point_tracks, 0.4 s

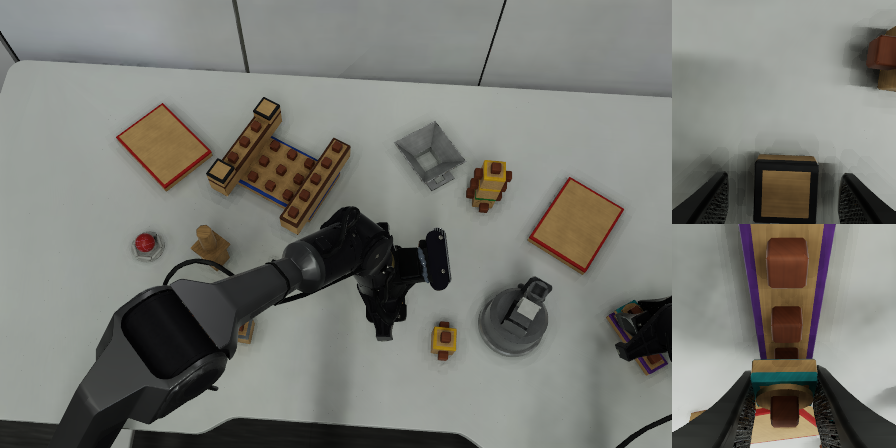R 417 128 926, -22 -6 97, -89 42 -17, 30. L 82 103 962, 26 38 89, 0 92 -40, 57. Camera 943, 0 -40 -92
0: (700.1, 335.7, 0.809)
1: (650.1, 308.0, 0.930)
2: (620.7, 324.0, 0.922)
10: (375.7, 268.3, 0.855)
11: (393.9, 321.2, 0.946)
12: (392.3, 270.3, 0.977)

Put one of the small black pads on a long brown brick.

0: (700.2, 335.5, 0.809)
1: (641.4, 312.7, 0.928)
2: (629.7, 319.0, 0.924)
10: (375.7, 269.5, 0.858)
11: (393.4, 309.2, 0.957)
12: (392.6, 284.6, 0.972)
